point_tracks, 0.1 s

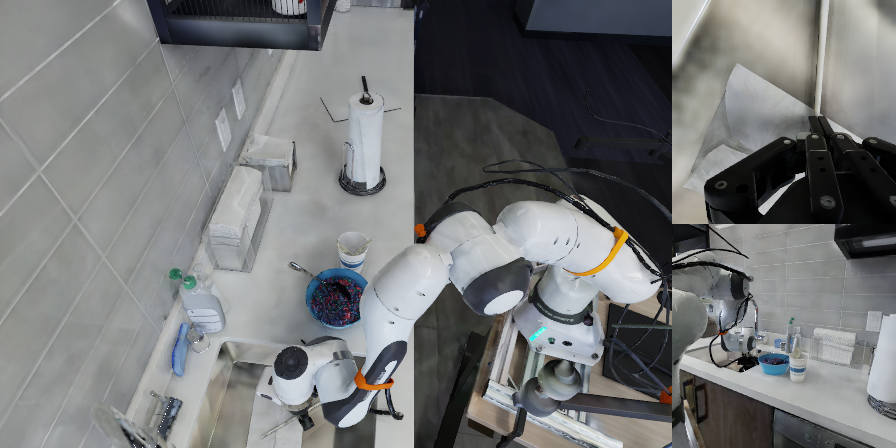R -96 502 1068, -2 65 76, 49 67 -56, 4. Camera 1157, 0 -65 -76
0: (297.2, 398.9, 0.976)
1: (297.9, 409.3, 1.074)
2: (301.8, 417.6, 1.061)

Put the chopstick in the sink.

0: (298.2, 398.3, 0.974)
1: (299.5, 409.3, 1.071)
2: (302.9, 416.3, 1.060)
